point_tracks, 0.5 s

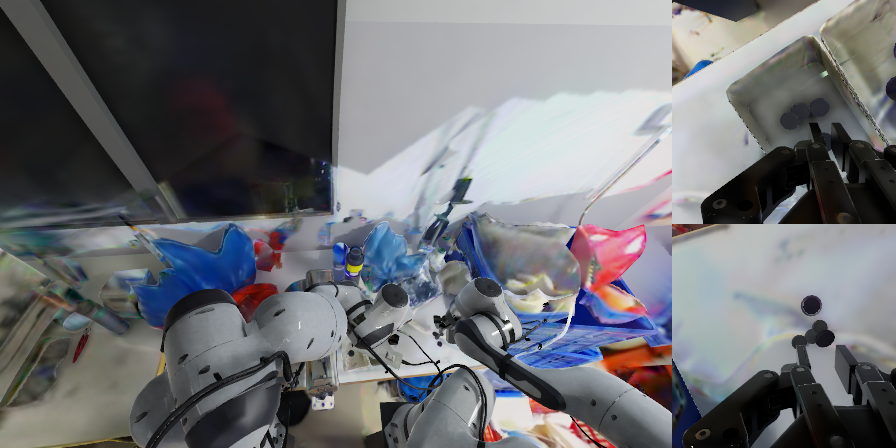R 406 395 991, -4 65 76, -99 -12 5, 27. L 134 398 910, -4 65 76, -93 -30 22, 14. Camera 1065, 3 -65 -76
0: (457.4, 317.6, 0.900)
1: (451.3, 330.9, 0.989)
2: (438.6, 329.1, 0.992)
10: (381.0, 327.7, 0.820)
11: (370.5, 338.3, 0.914)
12: (380.0, 342.3, 0.907)

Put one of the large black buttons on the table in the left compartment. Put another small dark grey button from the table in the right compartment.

0: (457.3, 317.6, 0.900)
1: (451.3, 330.9, 0.989)
2: (438.6, 329.1, 0.992)
10: (381.5, 326.2, 0.811)
11: (368.8, 336.2, 0.907)
12: (382.6, 341.9, 0.897)
